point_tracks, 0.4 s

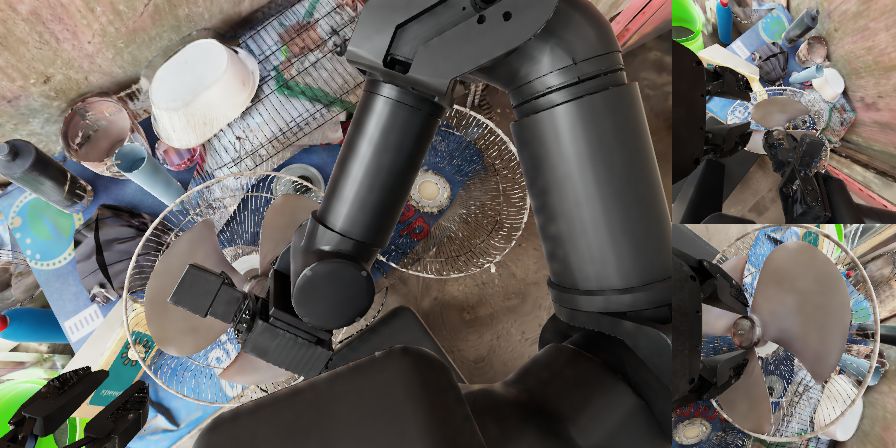R -125 117 628, -30 -3 95, 45 -88 12, 65. L -259 189 440, 19 -30 94, 97 21 -13, 39. Camera 793, 1 -30 -95
0: (271.7, 310.9, 0.513)
1: (250.1, 316.0, 0.623)
2: (274.0, 270.5, 0.633)
10: (16.9, 478.2, 0.328)
11: (140.0, 390.0, 0.436)
12: (95.4, 376.7, 0.444)

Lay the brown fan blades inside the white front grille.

0: (301.6, 314.2, 0.467)
1: (275.4, 316.3, 0.578)
2: (298.0, 273.8, 0.587)
10: (17.4, 478.3, 0.328)
11: (140.5, 390.2, 0.437)
12: (95.5, 376.8, 0.444)
